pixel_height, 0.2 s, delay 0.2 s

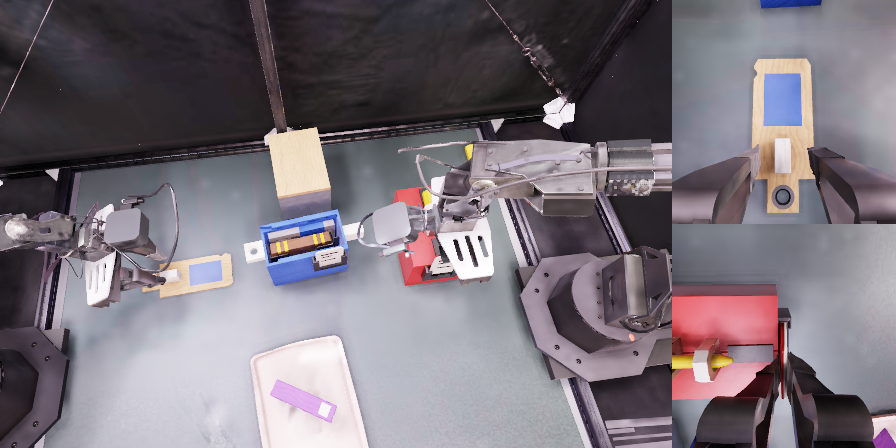R 167 598 238, 2 100 -4, 13 -5 -99, 3. L -295 671 246, 50 86 9, 17 0 -98, 33. Camera 732, 0 90 44, 100 0 0

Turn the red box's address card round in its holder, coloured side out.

R454247173500500501497 L159268061500500500501
